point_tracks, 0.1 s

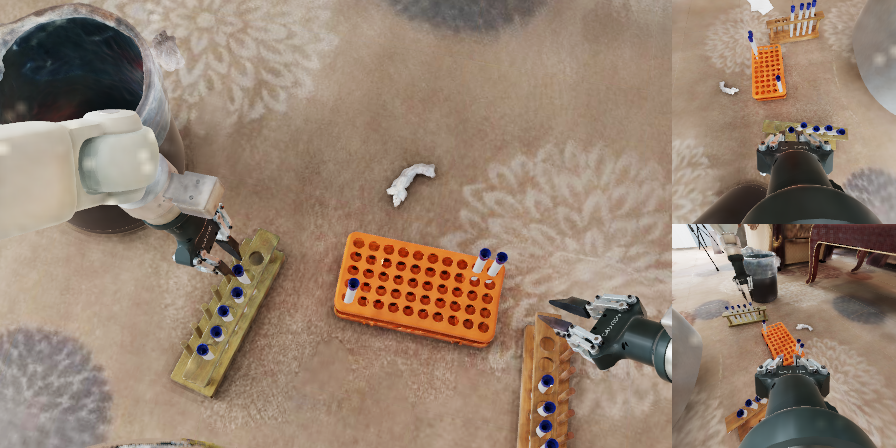R 268 109 1045, -54 -15 83, 65 -71 29, 24. L -140 56 1144, 33 45 83, -31 88 -35, 24. Camera 1212, 0 -38 -92
0: (630.3, 336.6, 0.946)
1: (540.4, 324.5, 1.039)
2: (560.6, 298.5, 1.052)
10: (191.9, 226.2, 1.045)
11: (228.0, 279.7, 1.137)
12: (239.3, 250.6, 1.152)

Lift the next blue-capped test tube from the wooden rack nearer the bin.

0: (630.4, 336.7, 0.946)
1: (540.2, 324.8, 1.039)
2: (561.0, 298.1, 1.052)
10: (196.7, 231.9, 1.055)
11: (232.2, 283.9, 1.147)
12: (242.8, 256.6, 1.162)
